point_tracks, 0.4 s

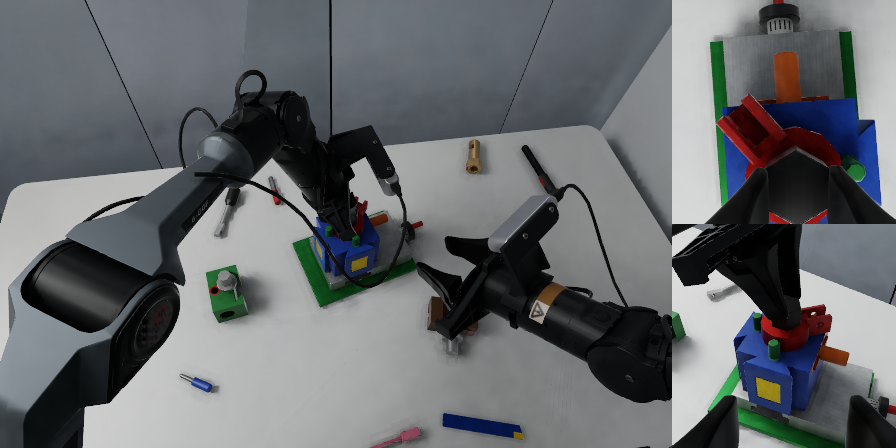R 129 42 575, -62 -32 72, 73 -58 37, 47. L 14 -20 684, 36 42 83, 33 78 -54, 28. Camera 710, 0 -55 -83
0: (530.2, 301.3, 0.488)
1: (422.8, 275.3, 0.562)
2: (457.8, 242.4, 0.587)
10: (312.3, 167.8, 0.584)
11: (351.1, 223.2, 0.671)
12: (340.1, 198.4, 0.697)

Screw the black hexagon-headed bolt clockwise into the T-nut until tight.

0: (530.1, 301.2, 0.488)
1: (422.5, 275.4, 0.562)
2: (458.0, 242.1, 0.587)
10: (314.6, 170.7, 0.589)
11: (349.0, 219.9, 0.682)
12: (345.5, 209.1, 0.693)
